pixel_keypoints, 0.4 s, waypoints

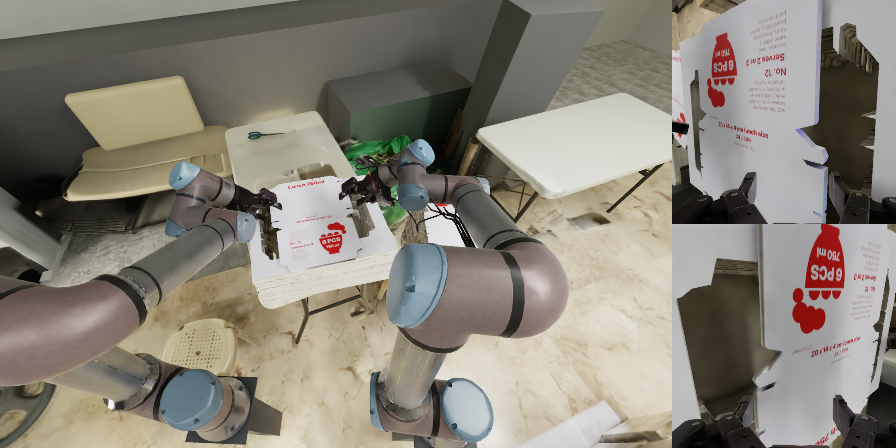R 45 -83 980, -62 35 70, -79 -24 -57, 76. L -213 -38 953, 58 27 76, -76 51 40, 70. Camera 958, -2 -62 -79

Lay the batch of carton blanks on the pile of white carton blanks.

R536449525520475515505467530 L410475523432500517446483525
